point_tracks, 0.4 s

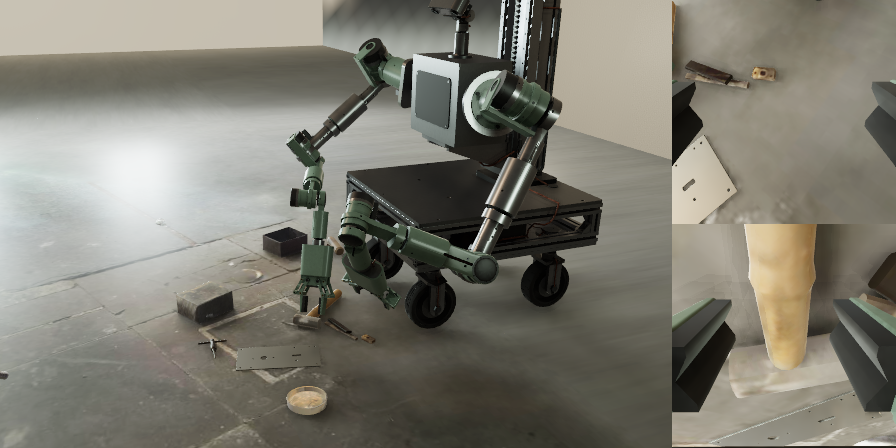R -70 256 1968, -8 99 -6, 89 5 -45, 48. L 96 183 1646, 19 47 86, 82 41 -41, 74. Camera 946, 0 -94 -34
0: (316.0, 269.8, 1.975)
1: (302.6, 308.9, 1.983)
2: (322.7, 311.3, 1.952)
10: (367.2, 278.1, 1.543)
11: (390.6, 306.3, 1.627)
12: (358.6, 289.1, 1.665)

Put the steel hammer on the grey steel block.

0: (316.2, 272.3, 1.975)
1: (309.3, 312.1, 1.973)
2: (316.3, 313.0, 1.962)
10: (367.2, 278.1, 1.543)
11: (390.7, 306.4, 1.626)
12: (358.4, 289.0, 1.665)
